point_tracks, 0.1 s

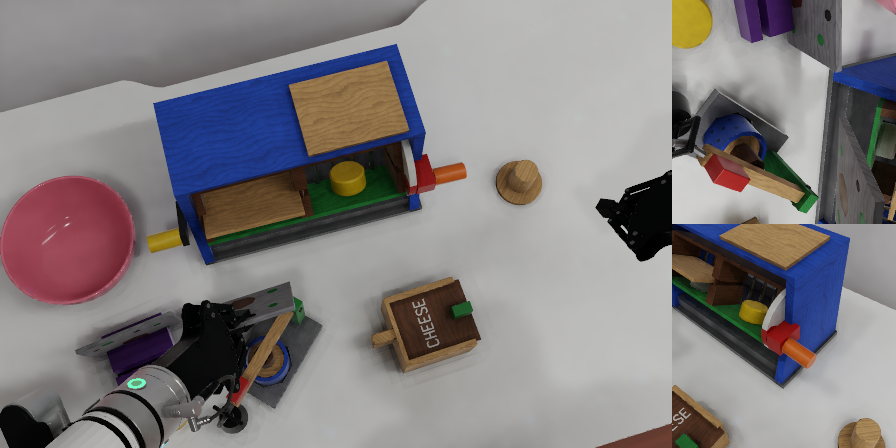R 269 -15 814, -57 -13 81, 54 -81 25, 0. L -91 93 781, 36 -33 87, -29 -93 -23, 5. Camera 947, 0 -29 -96
0: (721.5, 223.9, 0.716)
1: (602.3, 216.6, 0.812)
2: (611.4, 200.4, 0.817)
10: (173.7, 383.9, 0.677)
11: (236.7, 309.3, 0.778)
12: (245.0, 332.8, 0.784)

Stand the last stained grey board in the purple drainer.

0: (721.5, 223.8, 0.716)
1: (602.3, 216.6, 0.812)
2: (611.4, 200.4, 0.817)
10: (109.1, 397.2, 0.684)
11: (183.4, 339.6, 0.791)
12: (190.6, 358.9, 0.793)
